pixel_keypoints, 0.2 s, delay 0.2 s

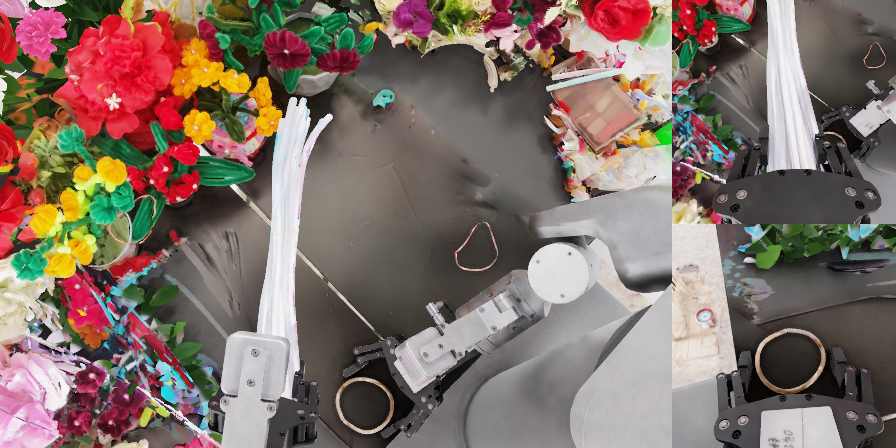R 44 192 928, -73 58 36, -54 -82 22, 70. L -55 133 730, 8 -49 87, 99 11 -3, 37. Camera 962, 0 -26 -97

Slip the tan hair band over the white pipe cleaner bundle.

R623672506561809506518705506 L414871500448728501426724499
